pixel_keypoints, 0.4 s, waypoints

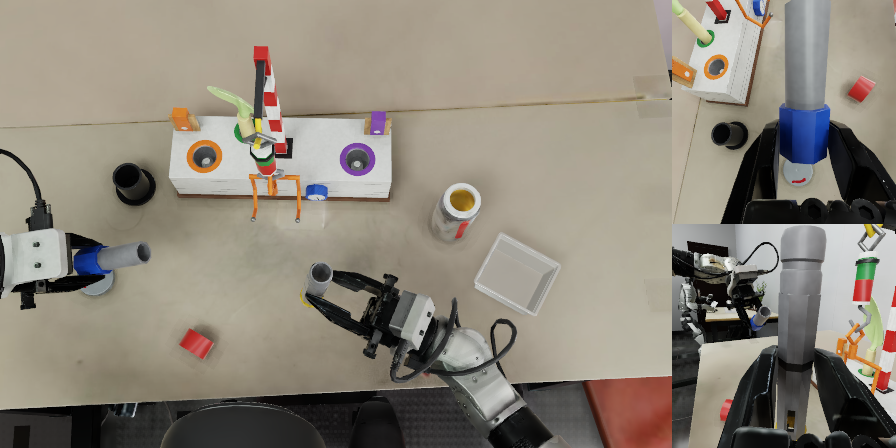R -15 69 746, -88 -45 -13, 41 -87 28, 25. L -275 43 780, 65 1 76, 13 98 -12, 32. Camera 924, 0 -29 -96

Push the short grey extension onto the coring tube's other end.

R580666499482607504489583495 L199490429329477384324449384
